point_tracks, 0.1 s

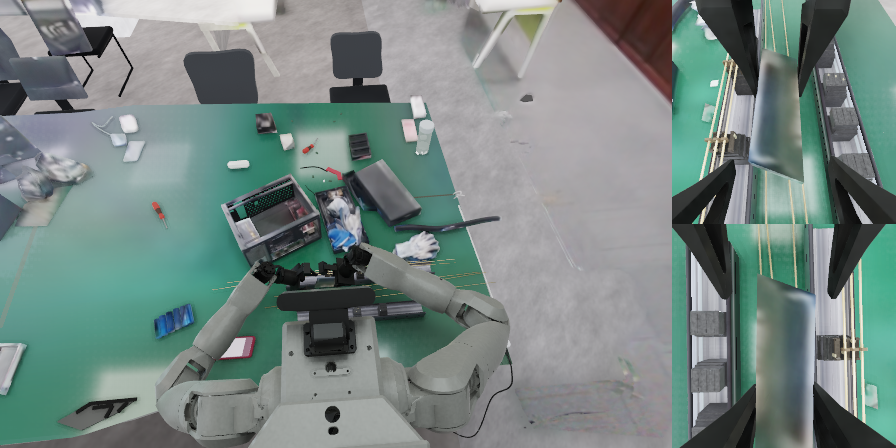R 0 220 1348, -40 53 75, -7 -83 55, 37. L -80 228 1346, 84 27 48, 5 83 -56, 69. Camera 1382, -2 -56 -83
0: (349.3, 267.3, 1.259)
1: (336.4, 287.8, 1.333)
2: (335.4, 274.2, 1.364)
10: (287.1, 277.1, 1.288)
11: (315.4, 294.0, 1.321)
12: (314.9, 272.8, 1.371)

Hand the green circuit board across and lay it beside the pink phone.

0: (349.3, 267.3, 1.259)
1: (336.1, 283.3, 1.343)
2: (335.7, 278.5, 1.354)
10: (290.8, 276.7, 1.288)
11: (319.1, 293.6, 1.321)
12: (318.5, 272.3, 1.370)
